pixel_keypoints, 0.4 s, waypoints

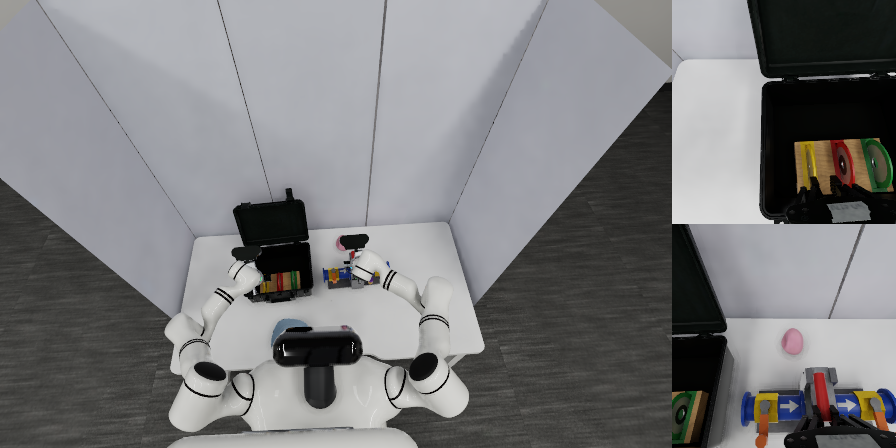R 71 149 1333, -4 7 100, 99 -10 5, 14. L -286 216 1340, -4 22 98, 99 -12 6, 19. Camera 1376, -2 -56 -83

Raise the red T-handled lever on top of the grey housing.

R525559500519558500525556500 L420581500432583500419585500
